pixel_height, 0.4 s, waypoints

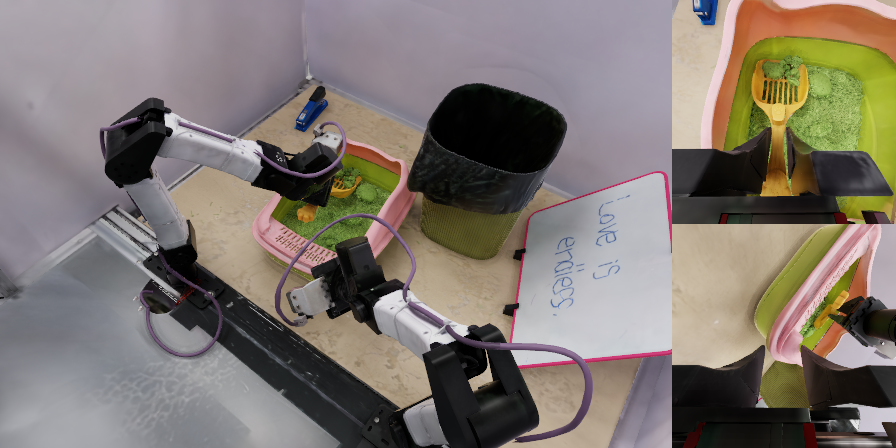R 21 842 561, -34 70 63, -34 -72 61, 52. L -36 841 781, 29 61 73, 92 4 -40, 24. Camera 938, 0 78 63, 100 0 0

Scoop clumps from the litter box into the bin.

R347271096499501500493 L311177177512519487476
